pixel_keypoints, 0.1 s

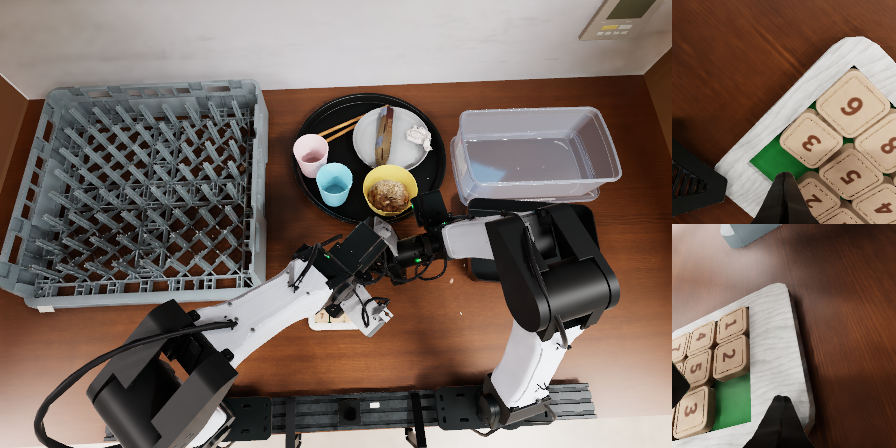R 52 90 794, -86 31 40, 10 -66 74, 0. L 26 132 752, 19 27 94, -70 71 -6, 0. Camera 794, -1 -37 -93

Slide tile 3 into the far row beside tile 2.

R578542507526571516528561516 L505597500511615498518604499
